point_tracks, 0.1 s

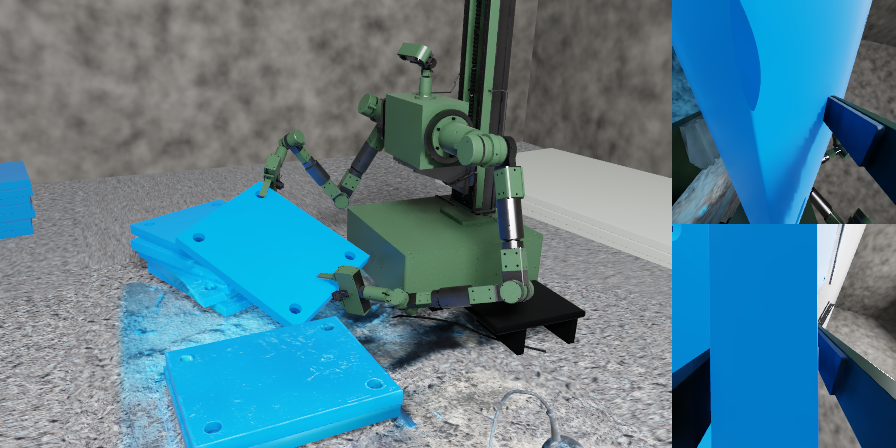R -264 -92 2143, -22 78 -59, 10 -58 -81, 48. L -35 201 1926, -77 -6 64, -27 -88 -40, 72. Camera 965, 0 -94 -34
0: (272.6, 174.5, 2.214)
1: (263.1, 204.3, 2.171)
2: (263.1, 192.7, 2.116)
10: (354.3, 290.5, 1.849)
11: (321.4, 273.9, 1.907)
12: (329.1, 297.4, 1.944)

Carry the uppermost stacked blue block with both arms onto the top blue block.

0: (271.5, 174.2, 2.217)
1: (262.0, 200.1, 2.155)
2: (262.0, 196.1, 2.136)
10: (354.5, 287.8, 1.848)
11: (323.3, 276.0, 1.914)
12: (327.9, 290.0, 1.936)
